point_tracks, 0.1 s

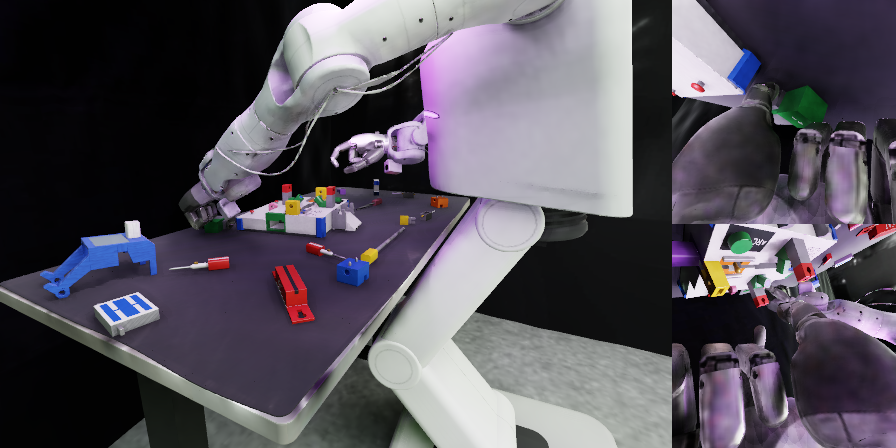R 16 -156 961, -63 73 -27, 73 44 -52, 25, tips -38 -78 198, -35 -109 197, -18 -75 99, 1 -78 90, 19 -87 80. L -305 6 875, 2 77 64, -100 -2 5, 52, tips -49 67 200, -48 128 200, -17 75 101, 3 76 93, 21 82 84. Camera 243, 0 -97 -26
0: (367.7, 139.5, 0.994)
1: (335.8, 165.1, 0.973)
2: (347.9, 170.9, 0.949)
3: (-0.038, -0.078, 0.198)
4: (-0.035, -0.109, 0.197)
5: (-0.018, -0.075, 0.099)
6: (0.001, -0.078, 0.090)
7: (0.019, -0.087, 0.080)
10: (203.2, 186.9, 0.798)
11: (202.2, 226.3, 0.877)
12: (229.8, 226.7, 0.873)
13: (-0.049, 0.067, 0.200)
14: (-0.048, 0.128, 0.200)
15: (-0.017, 0.075, 0.101)
16: (0.003, 0.076, 0.093)
17: (0.021, 0.082, 0.084)

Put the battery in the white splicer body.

0: (367.7, 139.5, 0.994)
1: (335.6, 165.0, 0.973)
2: (348.2, 171.0, 0.949)
4: (-0.035, -0.109, 0.196)
10: (202.1, 187.8, 0.792)
11: (200.9, 226.5, 0.873)
12: (229.8, 227.0, 0.869)
13: (-0.049, 0.067, 0.199)
14: (-0.047, 0.127, 0.200)
